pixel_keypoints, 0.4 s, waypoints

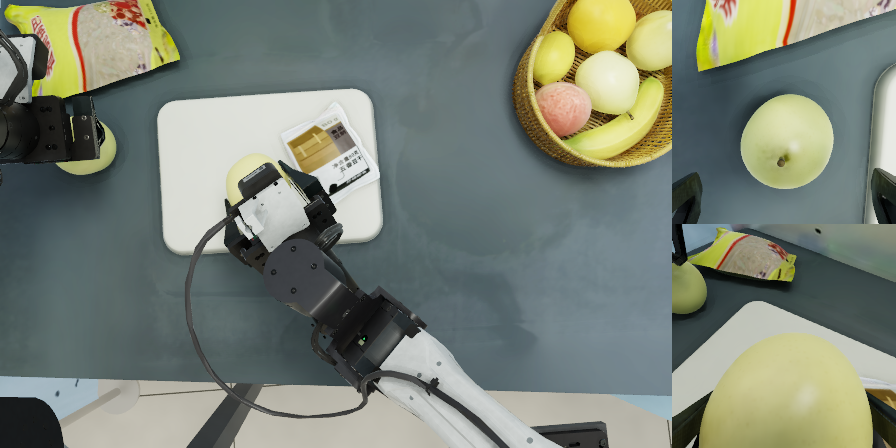R -91 -40 601, -52 -69 50, 81 -59 3, 74. L -334 -104 605, -5 -11 99, 100 -8 4, 98. Camera 703, 2 -9 -100

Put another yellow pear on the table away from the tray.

R474560506394484507455419507 L154361480271368483166379485
